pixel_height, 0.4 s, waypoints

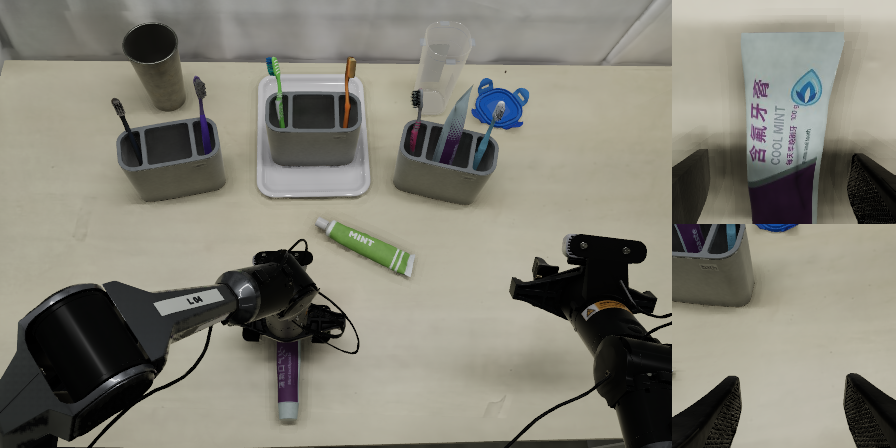R 325 684 263, 7 70 71, 99 0 -11, 55. L -32 862 224, -1 100 0, 100 1 -2, 71. Camera 879, 4 90 42, 100 -5 0

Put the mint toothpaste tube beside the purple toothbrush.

R563270195500500500501 L288332018500499498501
